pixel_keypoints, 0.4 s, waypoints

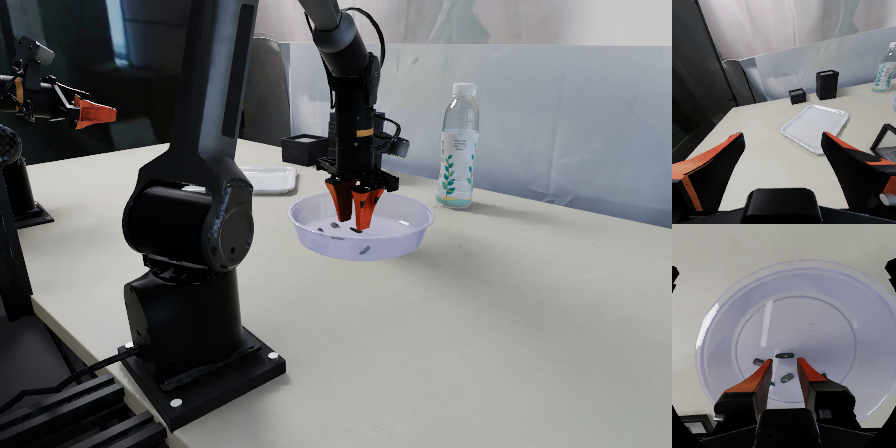R 29 -13 758, -1 93 36, 66 27 -70, 36. L -444 -219 875, 63 -7 77, 72 41 -56, 100. Camera 289, 0 -93 -36

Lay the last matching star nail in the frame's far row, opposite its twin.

R521394511506495513532511509 L188311500277338498247311502
